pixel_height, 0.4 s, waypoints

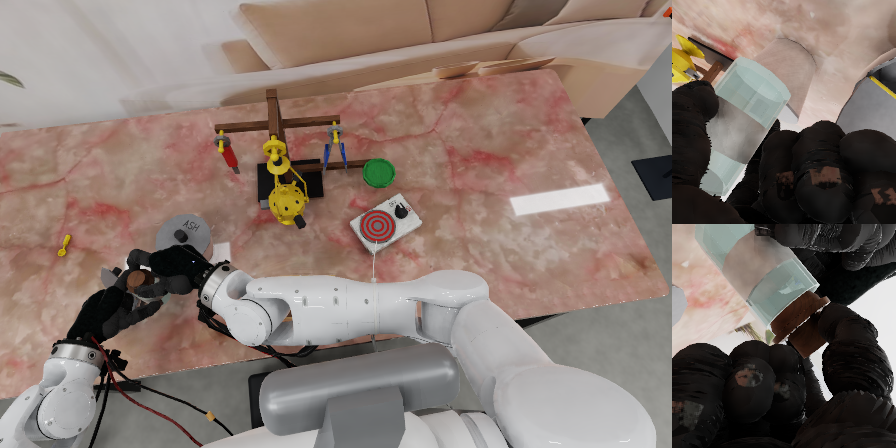R -366 702 204, -92 13 -36, 37 1 -93, 25, tips 13 -126 199, 8 -167 198, 8 -122 130, 21 -121 123, 31 -118 111. L -374 781 197, 77 44 47, -57 13 81, 45, tips -15 112 192, -14 174 194, -1 122 125, 9 123 120, 18 125 100. Camera 914, 0 91 41, 100 0 0

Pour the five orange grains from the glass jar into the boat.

R140282201500500498475t500500500i500500500l500500500 L150294132500500500455t499501500i500500500r500500500l500500500
